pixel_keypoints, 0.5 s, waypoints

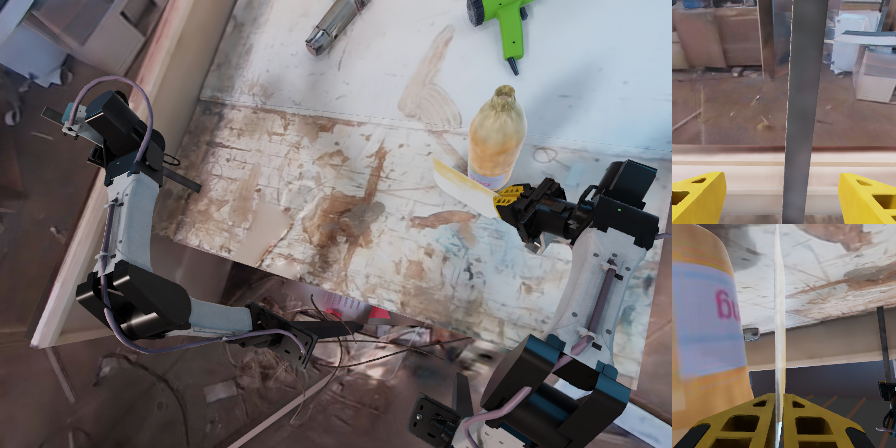R 302 -44 670, -50 -32 81, -67 73 -13, 1. L -495 -177 774, -82 -16 55, 29 -94 16, 58. Camera 833, -31 -24 -92

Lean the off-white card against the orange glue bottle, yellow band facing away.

R732494517668460510663469509 L297378500275349501260403500
